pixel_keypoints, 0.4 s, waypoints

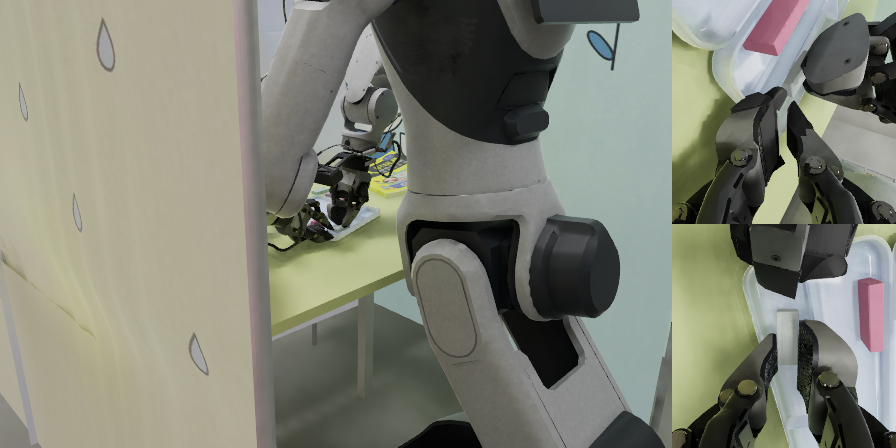R 13 -3 1336, -22 97 10, -73 -23 64, 13. L -17 9 1302, 69 27 66, 42 -90 -7, 0. Camera 484, 0 -94 -35

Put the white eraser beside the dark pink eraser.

R519395494510483497502479491 L447482499494500499488518499
